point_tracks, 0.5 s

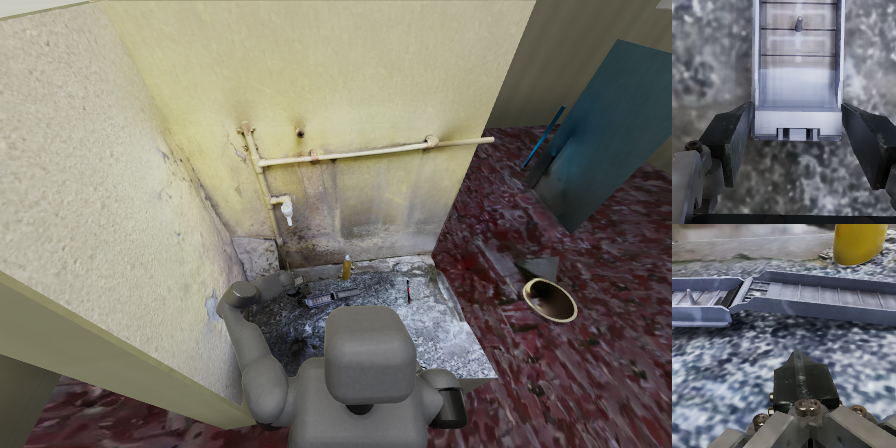R 59 460 1444, -41 -35 84, 90 -30 31, 0. L -163 448 1435, 33 59 74, 27 69 -67, 56. Camera 1368, 1 -70 -72
0: (356.3, 318.5, 1.343)
1: (344.7, 305.3, 1.441)
2: (347.9, 303.9, 1.447)
10: (297.8, 295.0, 1.346)
11: (308.6, 309.1, 1.410)
12: (305.9, 297.1, 1.461)

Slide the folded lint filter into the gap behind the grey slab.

0: (356.3, 318.4, 1.343)
1: (344.7, 305.2, 1.441)
2: (347.9, 303.8, 1.447)
10: (300.9, 290.4, 1.323)
11: (308.8, 302.5, 1.400)
12: (307.6, 296.8, 1.424)
